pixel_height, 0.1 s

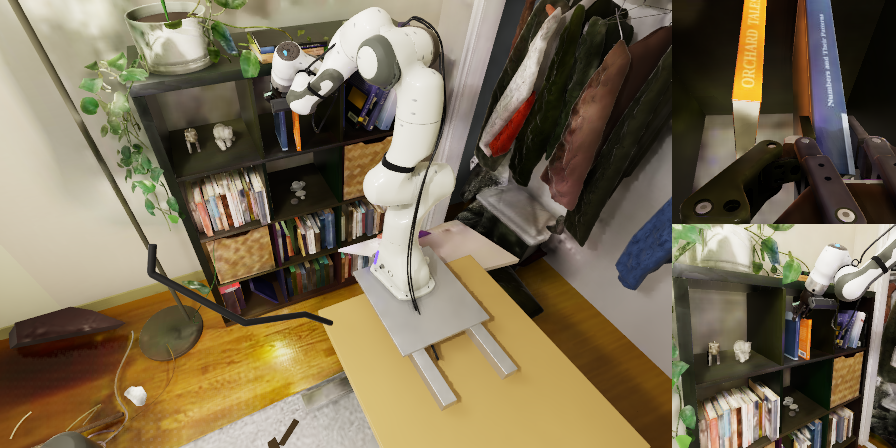R -219 652 1342, -22 76 61, -94 -1 -33, 26. Camera 1211, 0 70 71, 100 0 0

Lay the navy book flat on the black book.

R282104577491497499474
